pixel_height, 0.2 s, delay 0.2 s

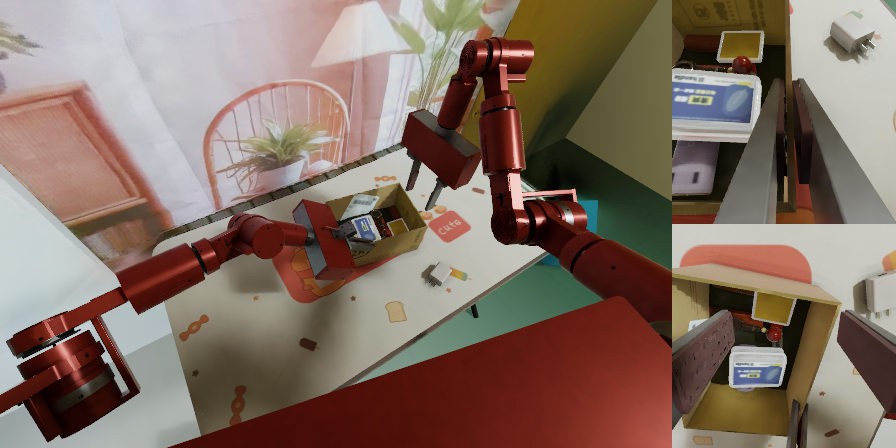R 192 533 503, -7 100 -4, 51 1 -86, 62. L 71 599 410, 74 61 30, 34 6 -94, 4. Base. Head -17 52. Camera 692, 0 79 62, 100 0 0

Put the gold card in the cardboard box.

R449184193503477495499 L366244093500499500496 B500500500 E501500
